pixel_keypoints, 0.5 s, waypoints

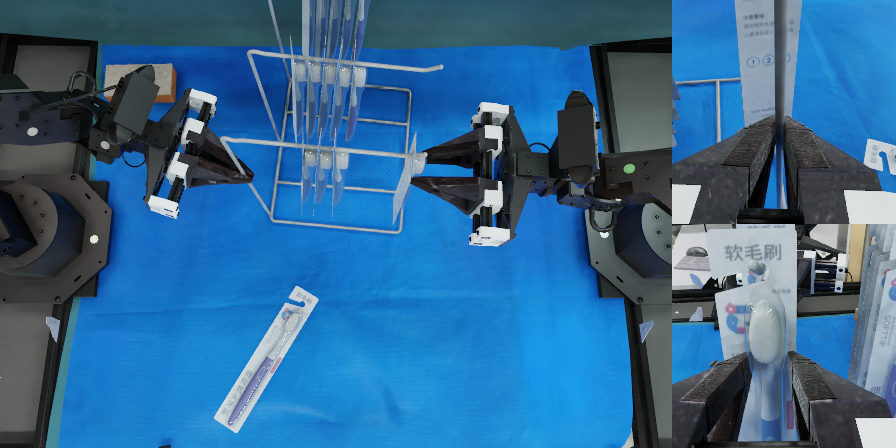R 93 -59 550, -100 -7 2, 8 -97 24, 19. L -114 -61 620, 93 31 20, -26 93 -25, 2. Camera 768, 1 -24 -97

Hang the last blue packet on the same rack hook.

R660429510552433513553402507 L313377500407437501411418499
